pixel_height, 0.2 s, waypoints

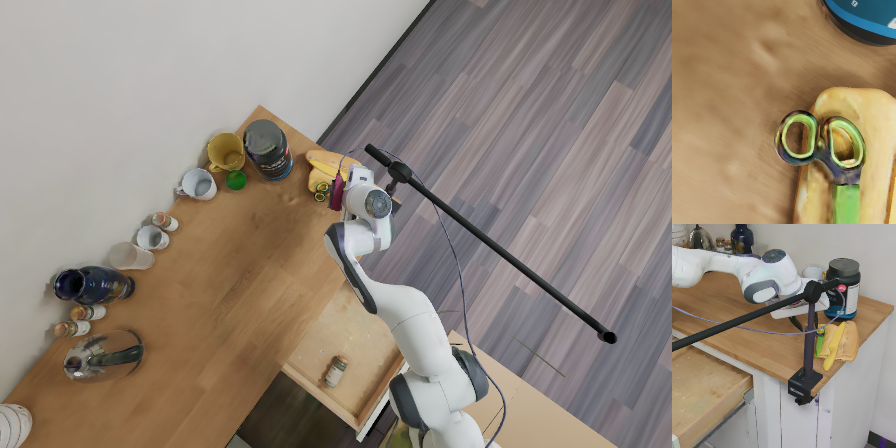R 21 1120 339, -25 91 34, 16 -31 94, 47. Camera 1230, 0 98 21, 100 0 0

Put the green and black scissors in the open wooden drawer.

R341195110500500500499
